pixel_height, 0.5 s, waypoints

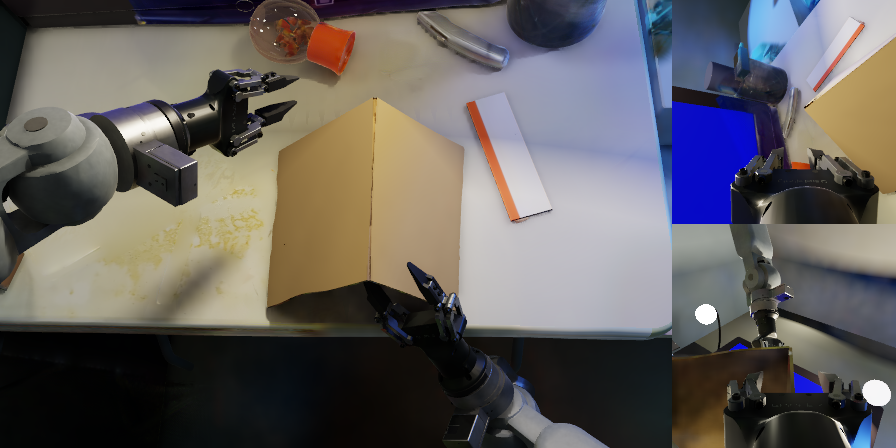R -41 741 219, -48 -71 52, 81 -58 -4, 67. L -142 646 417, 58 57 58, -23 80 -56, 30. Camera 864, -13 93 36, 99 14 0

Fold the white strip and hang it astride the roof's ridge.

R389285122500500500505 L291092218500500500501
